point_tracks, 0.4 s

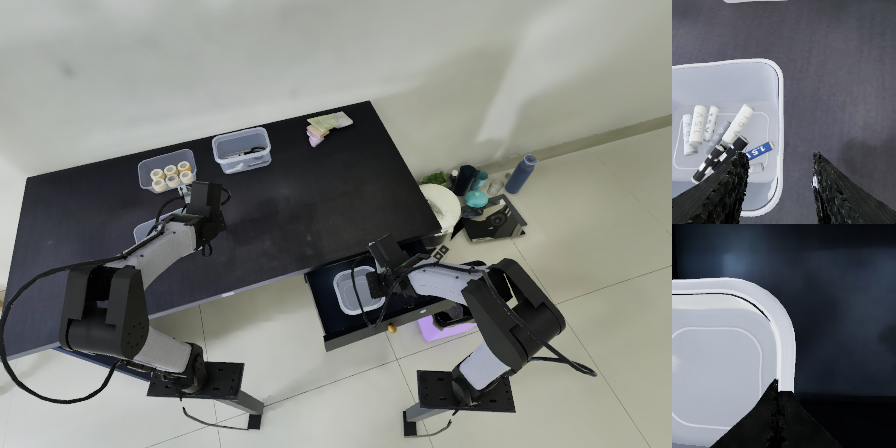R 113 164 962, -20 26 95, 95 -18 25, 2. L -359 -8 946, -41 -9 91, 88 -30 36, 39. Camera 900, -1 -53 -85
0: (393.6, 280.0, 0.848)
1: (374.3, 285.8, 0.959)
2: (381.8, 284.0, 0.965)
10: (203.8, 225.2, 0.837)
11: (211.9, 217.8, 0.956)
12: (189.3, 224.4, 0.935)

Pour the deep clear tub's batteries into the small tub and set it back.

0: (395.8, 271.9, 0.814)
1: (375.1, 277.8, 0.925)
2: (382.2, 276.1, 0.931)
10: (203.8, 225.3, 0.838)
11: (211.0, 217.6, 0.957)
12: (188.7, 224.3, 0.935)
